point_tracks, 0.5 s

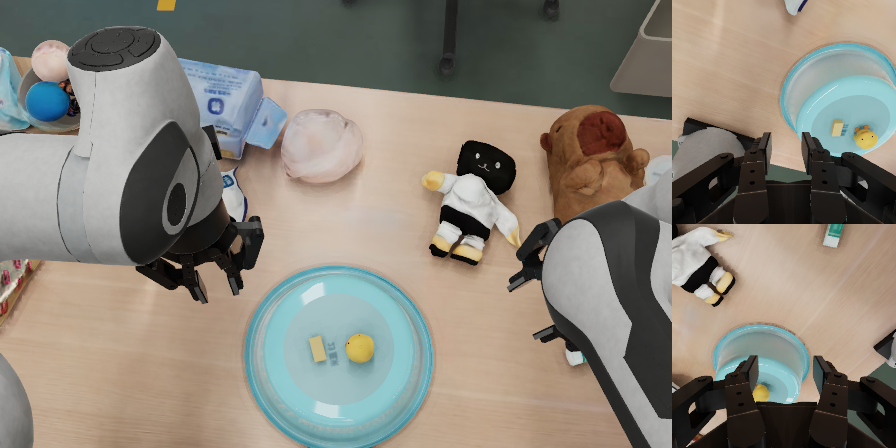R 213 88 804, -31 39 87, 42 87 -24, 49. L -130 65 816, 10 60 79, 96 -25 7, 28. Camera 1020, 0 -27 -96
0: (604.2, 268.3, 0.700)
1: (519.1, 278.1, 0.813)
2: (550.4, 335.6, 0.796)
10: (187.4, 216.7, 0.721)
11: (237.7, 278.0, 0.818)
12: (194.5, 289.5, 0.815)

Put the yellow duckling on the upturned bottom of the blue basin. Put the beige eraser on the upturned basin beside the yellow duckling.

done
